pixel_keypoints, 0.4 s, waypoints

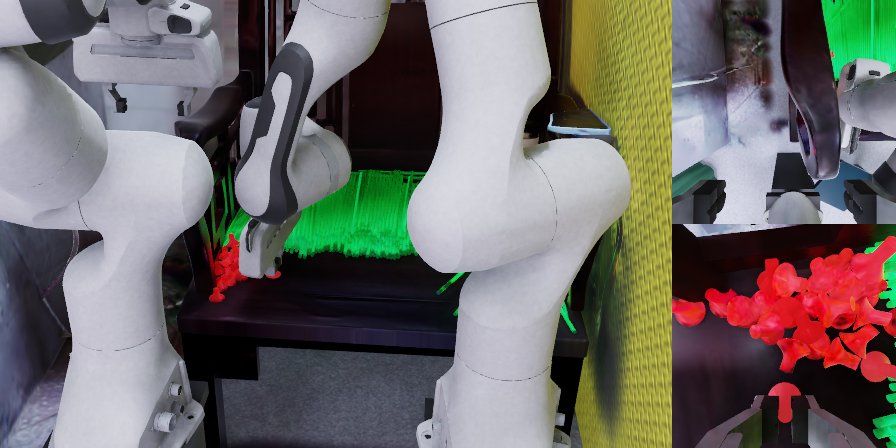R -102 65 1369, -2 86 51, 28 -49 83, 8. L -257 -165 1186, -1 88 47, 99 7 -10, 78. Camera 766, 0 -87 -50

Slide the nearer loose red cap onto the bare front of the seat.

R435462502436566502440554499 L309197500
